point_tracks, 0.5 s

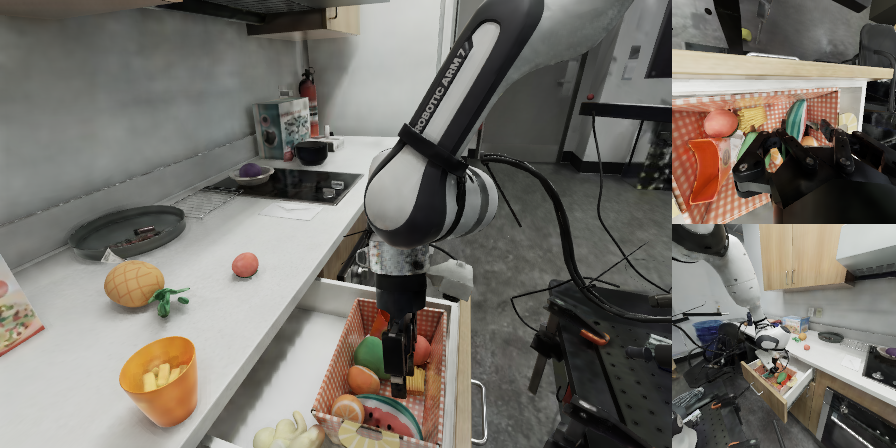R 103 239 502, 4 100 4, -37 5 -93, 63. Camera 577, -4 -90 -44
0: (400.8, 303.2, 0.497)
1: (407.8, 368.6, 0.540)
2: (398.0, 395.4, 0.464)

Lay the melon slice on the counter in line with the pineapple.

0: (400.3, 304.8, 0.500)
1: (407.2, 369.3, 0.544)
2: (398.2, 396.5, 0.467)
